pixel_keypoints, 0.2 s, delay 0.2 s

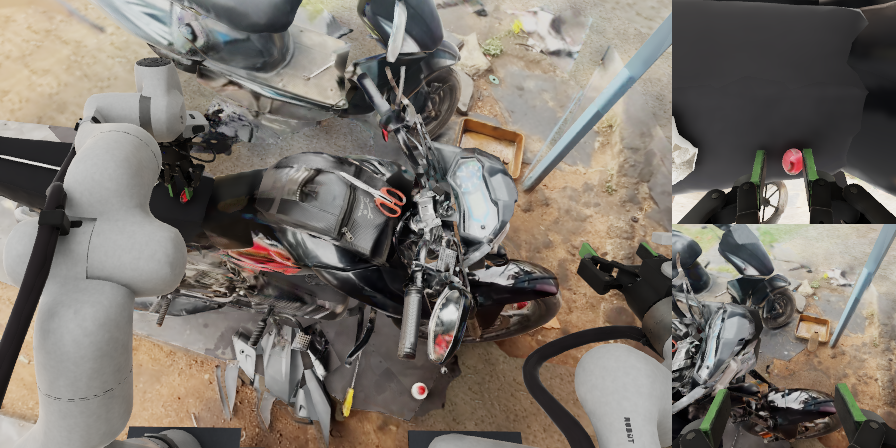R 455 39 783, -2 -52 85, 100 -1 2, 91. L -388 -81 1187, -7 71 70, 98 18 -8, 37. Camera 1915, 0 -41 -91

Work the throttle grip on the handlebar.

R815604500 L337394497355455497337450496
